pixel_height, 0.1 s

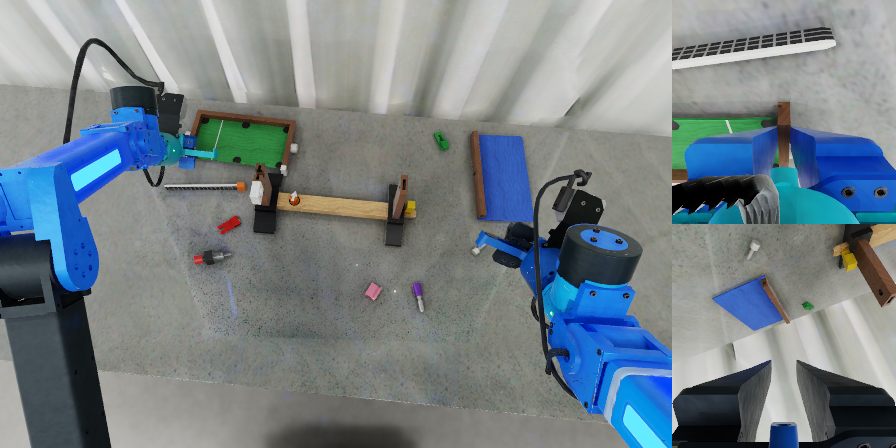R 257 565 221, 3 64 77, -92 -29 28, 22. L -294 725 452, 6 87 50, -99 -1 13, 10. Camera 750, 0 92 38, 100 0 0

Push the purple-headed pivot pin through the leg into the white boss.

R519232185500500500499 L185150034500500500490
